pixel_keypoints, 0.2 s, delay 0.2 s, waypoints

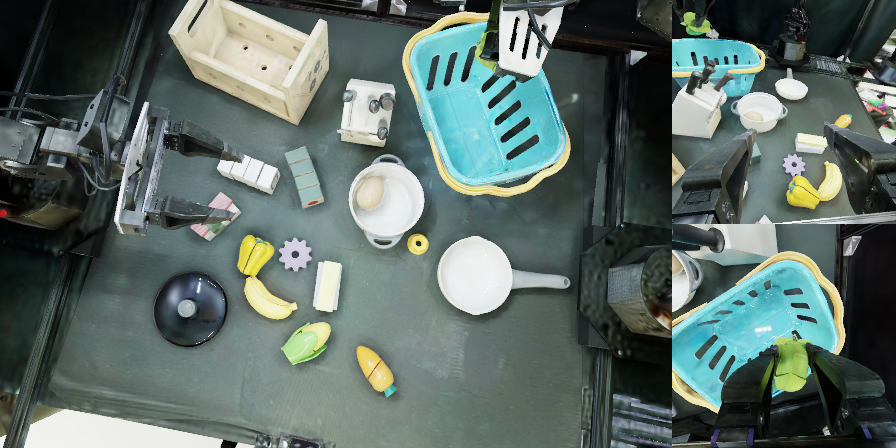R 195 -231 547, -14 -2 99, 22 -98 1, 26. L -127 -45 514, 96 15 22, -5 92 -39, 68. Camera 699, 0 -20 -98

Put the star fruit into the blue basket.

R706170532644261524651216526 L288418500
